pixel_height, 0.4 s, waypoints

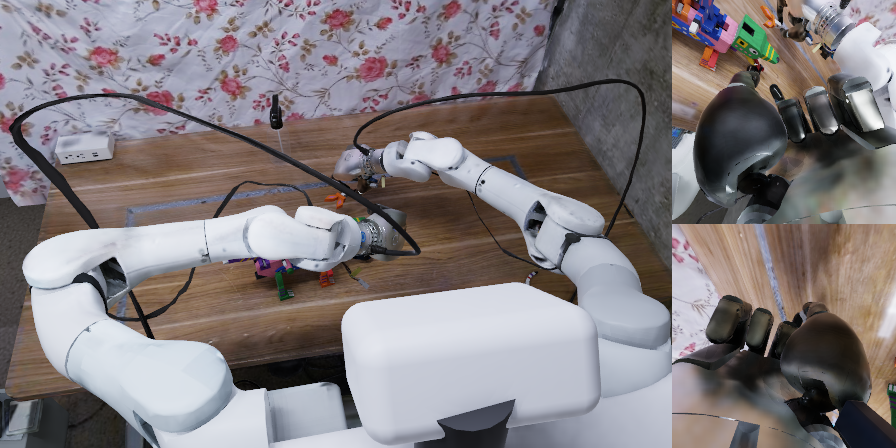R 36 993 888, 3 99 12, 74 6 -67, 6, tips 5 -163 233, 5 -177 235, 9 -149 145, 31 -152 139, 49 -153 126. L 52 849 632, -33 70 63, 92 9 38, 20, tips -31 156 224, -30 186 222, -17 158 128, 3 162 122, 21 171 111. Camera 1060, 0 78 62, 100 0 0

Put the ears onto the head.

R347191115469506539494 L348181303481485461502t500500500r500500500
